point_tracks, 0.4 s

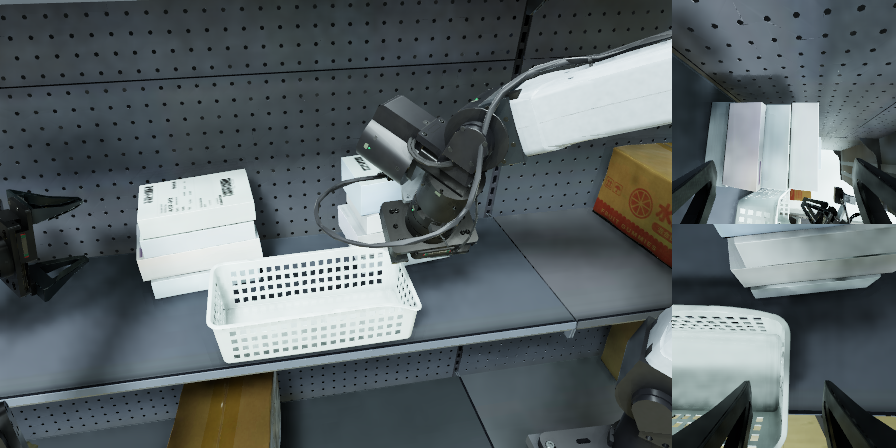R 100 36 643, -8 44 90, 98 -13 15, 48. L -360 13 675, 60 -29 74, 15 -87 -46, 90. Camera 503, 0 -83 -56
0: (437.0, 208.6, 0.535)
1: (387.3, 255.0, 0.637)
2: (437.3, 247.7, 0.648)
10: (-27.2, 263.4, 0.586)
11: (69.7, 197.1, 0.650)
12: (77.3, 266.5, 0.700)

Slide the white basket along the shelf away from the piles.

0: (426.6, 207.2, 0.536)
1: (379.4, 251.9, 0.639)
2: (427.3, 245.8, 0.649)
10: (-13.7, 265.2, 0.604)
11: (73.3, 193.3, 0.657)
12: (91.8, 260.7, 0.712)
